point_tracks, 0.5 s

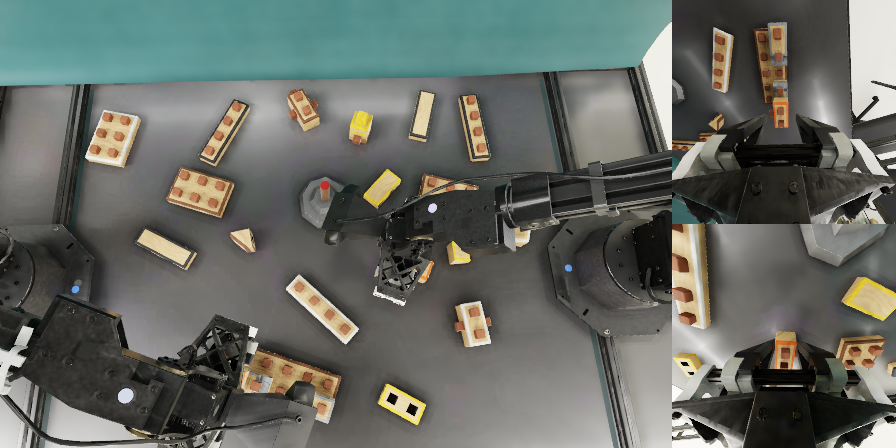R 103 58 700, 1 30 95, 35 -89 28, 31. L -135 200 540, 2 30 95, -33 91 -27, 50. Camera 704, 1 -29 -96
0: (411.9, 240.4, 0.586)
1: (394.9, 275.0, 0.693)
2: (404.8, 245.8, 0.707)
10: (194.7, 392.1, 0.426)
11: (215.6, 413.9, 0.531)
12: (237.7, 357.4, 0.550)

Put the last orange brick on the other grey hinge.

0: (411.9, 240.5, 0.586)
1: (397.9, 266.0, 0.697)
2: (401.8, 254.6, 0.703)
10: (193.9, 380.9, 0.428)
11: (214.7, 404.7, 0.533)
12: (235.3, 348.0, 0.553)
